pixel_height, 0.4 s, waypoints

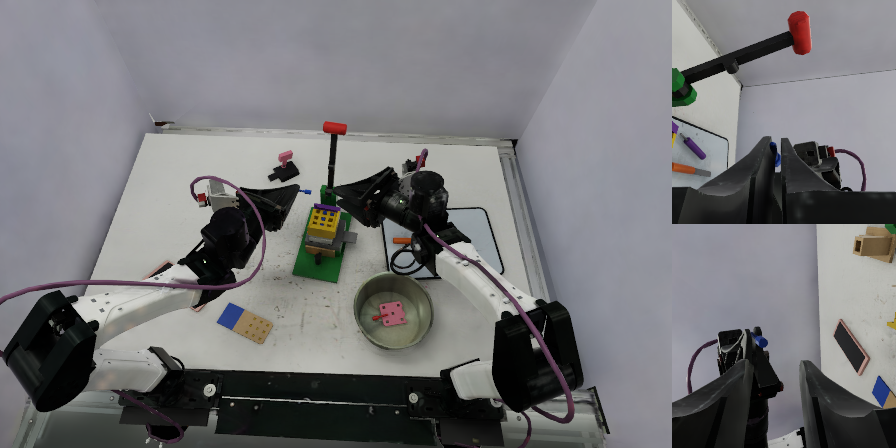R 21 673 497, -74 19 65, 19 98 -7, 30. L -87 665 506, 33 4 94, 18 -98 -2, 4. Camera 935, 1 84 54, 100 -1 0

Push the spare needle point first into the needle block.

R344194287506495516501 L293188288498493485496
